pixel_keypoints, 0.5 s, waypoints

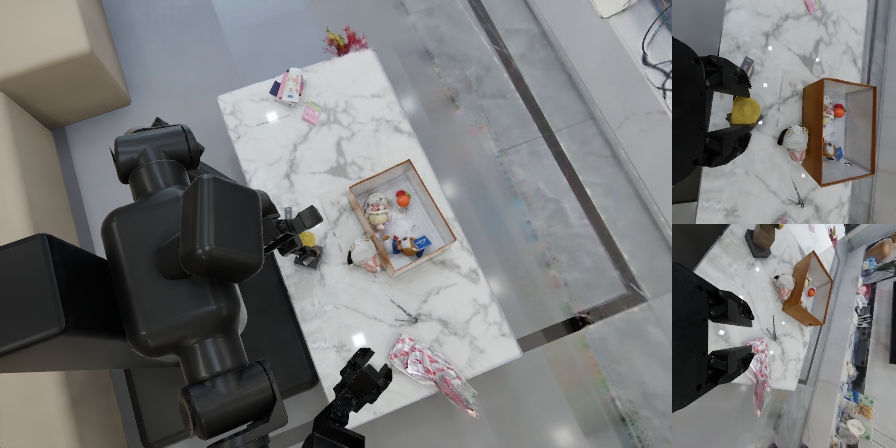R 109 353 1223, 49 -29 82, 72 66 -20, 36. L -86 48 1372, 33 7 94, 48 85 -23, 51. Camera 1457, 0 -28 -96

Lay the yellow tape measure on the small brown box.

R521743500533690501551717499 L455534514477549513468522512
